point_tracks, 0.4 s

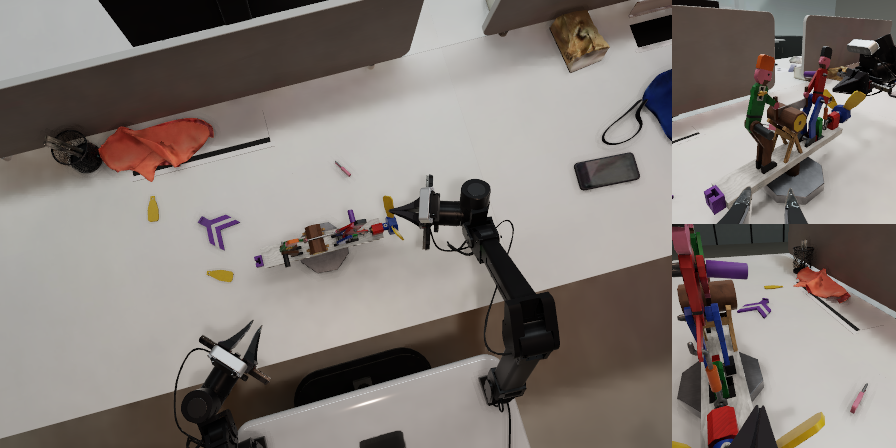R 136 -30 1222, -98 -5 18, 8 -98 16, 0. L -174 222 1122, 52 -84 17, 85 51 -9, 19. Camera 1353, 0 -16 -99
0: (447.8, 213.4, 1.201)
1: (394.6, 215.3, 1.221)
2: (395.1, 206.8, 1.224)
10: (222.9, 378.4, 1.102)
11: (262.0, 333.2, 1.121)
12: (246.6, 323.5, 1.124)

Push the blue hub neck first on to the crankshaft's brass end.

0: (442.0, 204.7, 1.233)
1: (390.3, 205.8, 1.254)
2: (391.0, 197.6, 1.258)
10: (222.9, 378.4, 1.102)
11: (262.1, 333.3, 1.121)
12: (246.5, 323.4, 1.124)
